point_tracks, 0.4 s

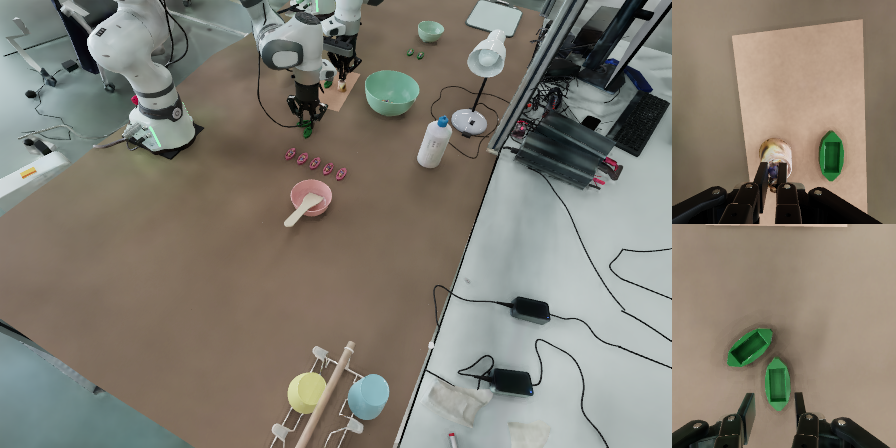R -99 -347 1248, -7 56 82, 96 26 -10, 37. L 26 -570 1393, -7 57 82, -90 -38 19, 11. Camera 883, 6 -57 -82
0: (307.3, 93.4, 1.149)
1: (299.4, 121.5, 1.251)
2: (315.1, 125.4, 1.245)
10: (345.6, 45.6, 1.294)
11: (339.1, 74.6, 1.396)
12: (346.5, 77.1, 1.390)

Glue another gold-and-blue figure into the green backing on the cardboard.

0: (307.3, 93.4, 1.149)
1: (299.4, 121.5, 1.251)
2: (315.1, 125.3, 1.245)
10: (345.4, 48.0, 1.300)
11: (340.2, 77.2, 1.400)
12: (344.9, 78.8, 1.397)
